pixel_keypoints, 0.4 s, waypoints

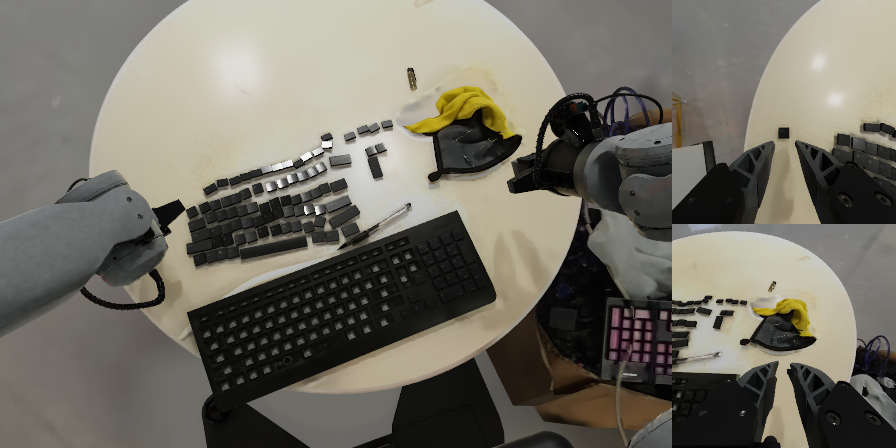R 264 -83 773, -22 -19 96, 93 -35 14, 17. L -284 24 814, -23 7 97, 80 -56 22, 24. Camera 798, 0 -38 -93

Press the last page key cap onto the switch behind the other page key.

R744424500679417500700405500 L295516530320508526292536525
